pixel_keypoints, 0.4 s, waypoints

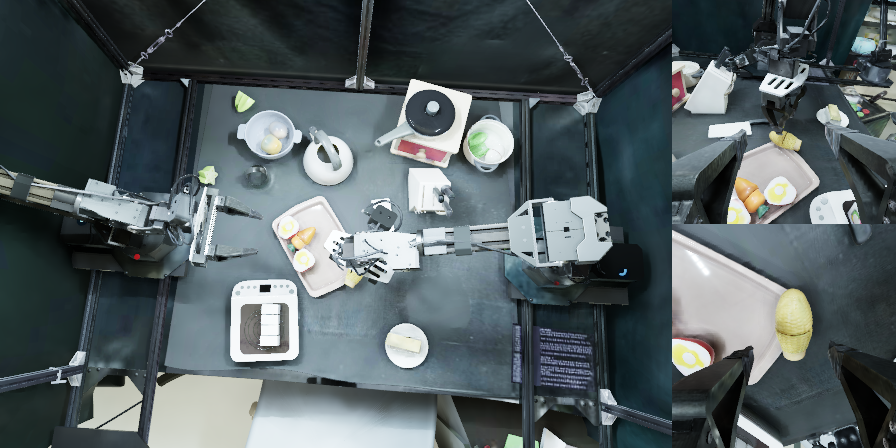R 44 93 971, 0 21 98, 86 50 -11, 57. L -156 18 841, 99 13 7, -10 93 -36, 62. Camera 1057, 0 -20 -98

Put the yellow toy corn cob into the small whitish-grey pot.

R522560566505557559535583558 L357501500416544500423485500
